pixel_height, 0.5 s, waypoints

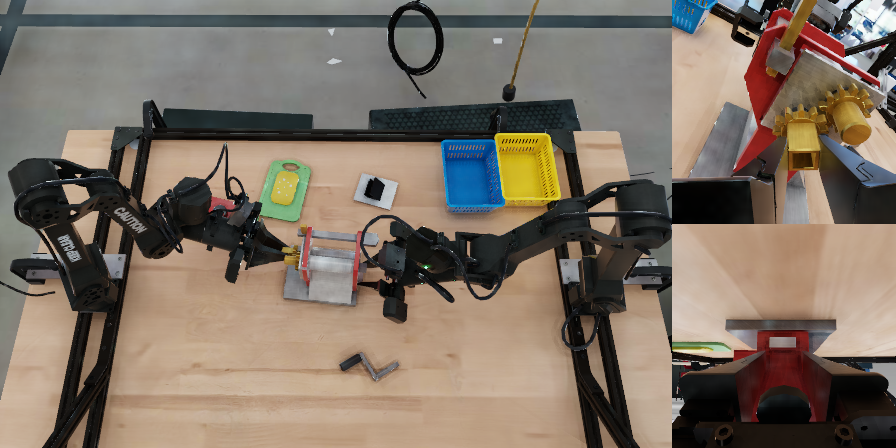R 47 985 336, -81 58 10, -12 0 -99, 32. L -100 933 361, 95 21 -23, -10 -50 -86, 16. Camera 1028, -1 91 41, 100 1 0

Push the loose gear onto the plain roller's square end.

R365275042500500500499 L287253095500500500484
